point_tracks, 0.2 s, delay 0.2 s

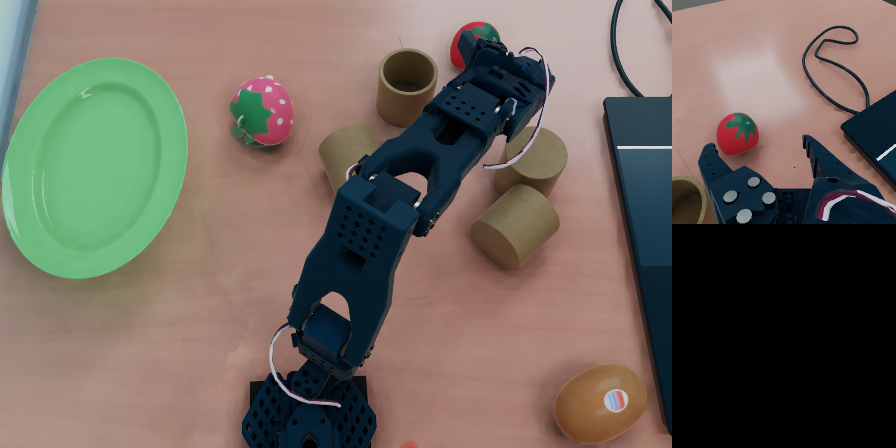R 173 -155 703, 47 -40 79, 84 47 -26, 67. Camera 650, 0 -45 -89
0: (479.9, 91.9, 0.609)
1: (479.6, 39.0, 0.715)
2: (564.1, 77.6, 0.692)

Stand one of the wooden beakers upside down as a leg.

0: (481.2, 178.1, 0.541)
1: (492.0, 129.7, 0.656)
2: (587.7, 189.2, 0.619)
